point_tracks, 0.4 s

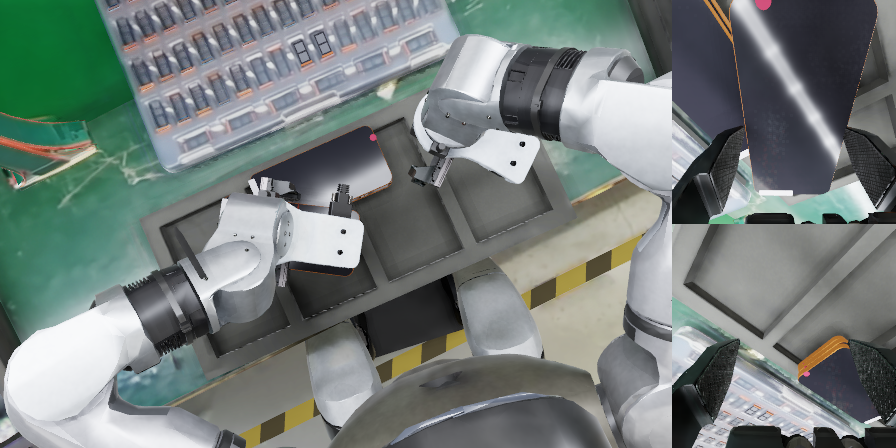R 113 -95 645, 6 2 100, -42 91 0, 81. L -54 13 658, 7 4 100, -14 99 -3, 74. Camera 741, -6 -4 -100
0: (453.2, 116.2, 0.525)
1: (456.7, 97.1, 0.645)
2: (418.4, 180.1, 0.645)
10: (268.8, 233.0, 0.538)
11: (282.8, 276.9, 0.656)
12: (294.7, 194.7, 0.659)

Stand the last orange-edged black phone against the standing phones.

0: (474.7, 112.0, 0.525)
1: (478.9, 97.7, 0.645)
2: (430.2, 175.7, 0.645)
10: (282.8, 221.0, 0.533)
11: (301.4, 248.1, 0.652)
12: (299.9, 201.3, 0.654)
